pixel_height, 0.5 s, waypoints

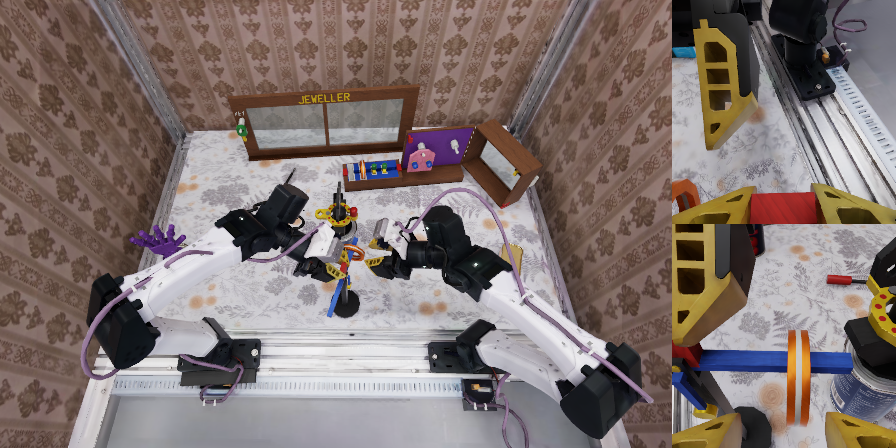R 50 730 348, -85 47 25, 28 0 96, 35. L -15 714 308, 82 49 -28, -32 0 -95, 22. Camera 947, -3 86 50, 100 4 0

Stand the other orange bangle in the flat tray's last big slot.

R372253210498505498501 L342269233500500500478
